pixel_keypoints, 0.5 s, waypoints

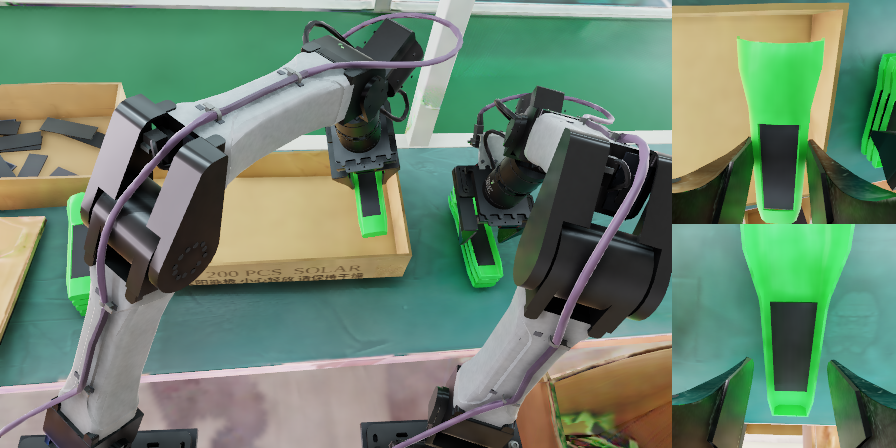R 230 16 820, -12 34 93, 99 -3 14, 60. L 45 -70 767, 11 19 98, 99 -14 -9, 40. Camera 718, 9 -56 -82

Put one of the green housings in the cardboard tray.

R678474500619516500669514500 L537414541554446537523453533
